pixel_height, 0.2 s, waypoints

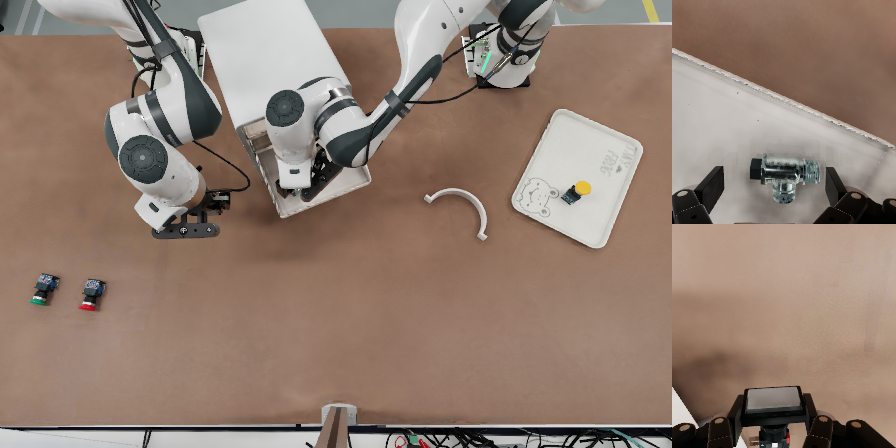R -320 860 344, -7 98 16, -100 -6 -6, 53. L -105 936 447, -1 100 6, -70 4 -72, 85. Camera 1045, -2 94 33, 100 3 0

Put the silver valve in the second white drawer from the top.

R208209185501499500461 L303186094499500502500
